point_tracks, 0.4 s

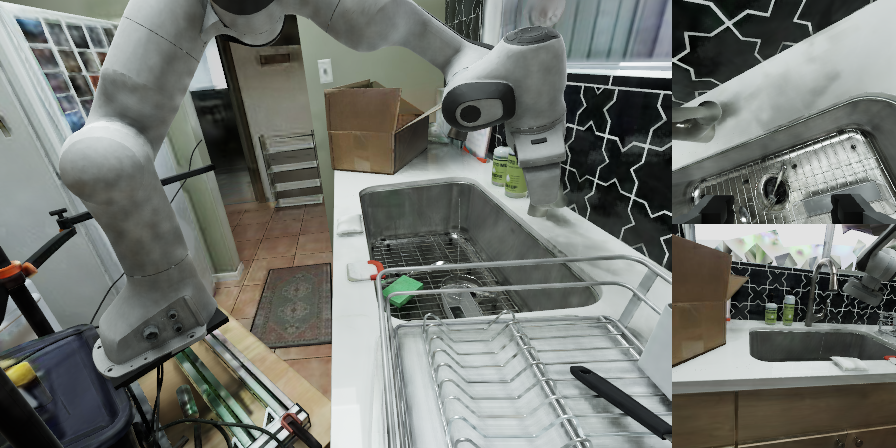R 391 -75 640, 40 69 60, -26 72 -65, 53. Camera 677, -12 -89 -44
0: (534.6, 132.6, 0.568)
1: (534.4, 173.9, 0.664)
2: (539.6, 198.0, 0.616)

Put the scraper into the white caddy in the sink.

0: (524.4, 136.2, 0.568)
1: (526.0, 187.1, 0.651)
2: (520.5, 206.5, 0.604)
